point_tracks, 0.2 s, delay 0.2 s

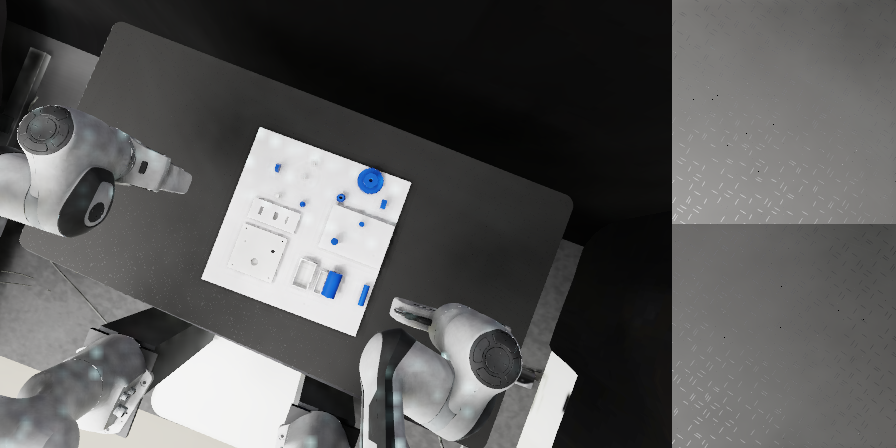R 200 184 761, 0 5 100, 96 29 -1, 43. L -371 -106 775, 1 5 100, 94 35 -2, 28. Camera 910, 0 -5 -100
0: (455.8, 330.2, 0.641)
1: (421.8, 312.0, 0.762)
2: (452.1, 321.2, 0.761)
10: (117.9, 158.3, 0.655)
11: (163.0, 175.7, 0.775)
12: (141.0, 167.5, 0.776)

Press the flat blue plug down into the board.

0: (456.3, 329.5, 0.640)
1: (421.9, 311.4, 0.761)
2: (452.7, 320.7, 0.760)
10: (118.0, 158.2, 0.655)
11: (163.4, 175.8, 0.774)
12: (140.6, 167.3, 0.776)
